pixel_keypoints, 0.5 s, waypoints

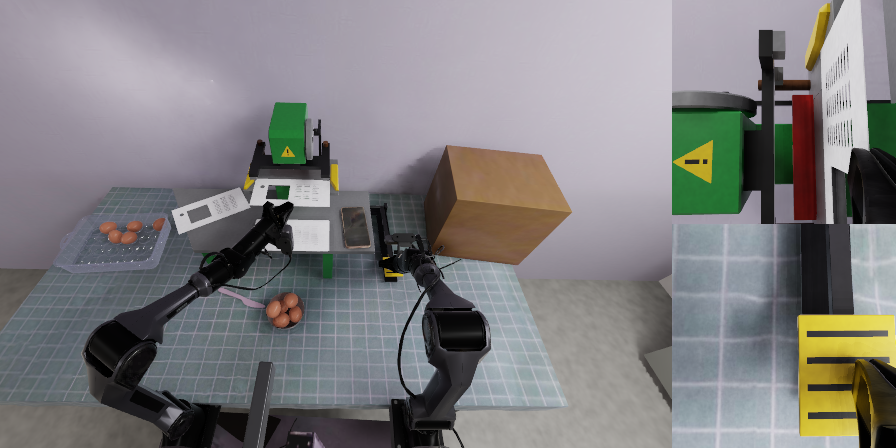R 199 135 937, -3 19 98, 100 1 3, 0. L -132 -47 792, 51 -65 56, -4 64 77, 2. Camera 893, 3 -63 -78

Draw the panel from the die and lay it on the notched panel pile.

R569557500 L422587468452538465452534473
